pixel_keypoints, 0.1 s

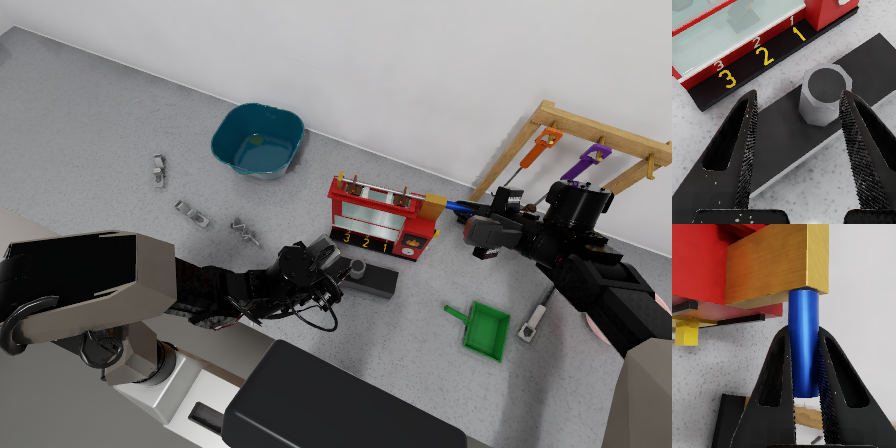R 232 -30 586, -54 -40 74, 19 -92 -35, 15. L 7 73 613, 65 -25 71, 62 72 -31, 43. Camera 727, 0 -42 -91

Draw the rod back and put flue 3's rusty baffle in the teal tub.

R687517500622484495626469504 L463582458517546466498520456
